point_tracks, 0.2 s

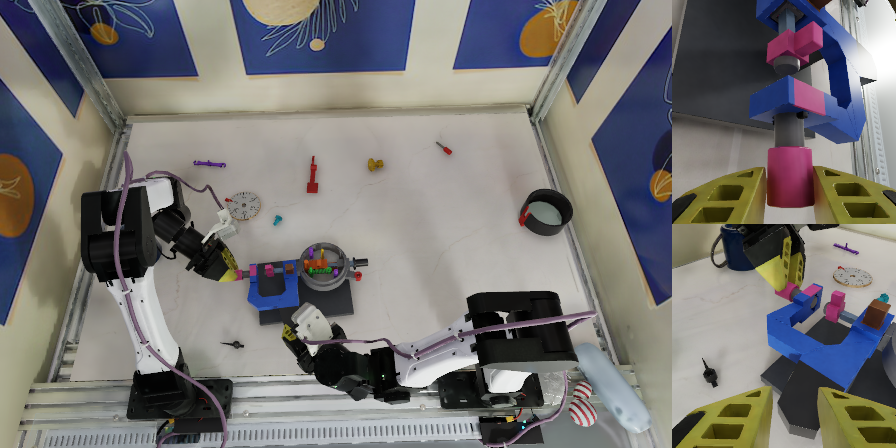R -81 193 888, -67 -40 62, 70 -63 35, 22. L -220 108 992, 76 61 22, 8 26 -96, 22. Camera 977, -1 -51 -86
0: (335.8, 360.9, 0.814)
1: (285.9, 332.0, 0.881)
2: (301.7, 316.7, 0.896)
10: (187.1, 240.8, 0.965)
11: (232.3, 278.0, 0.972)
12: (235.0, 271.0, 1.012)

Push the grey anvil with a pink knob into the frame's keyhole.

0: (335.8, 360.9, 0.814)
1: (285.9, 331.9, 0.881)
2: (301.6, 316.8, 0.895)
10: (187.8, 241.7, 0.966)
11: (234.2, 276.3, 0.983)
12: (235.5, 272.9, 1.002)
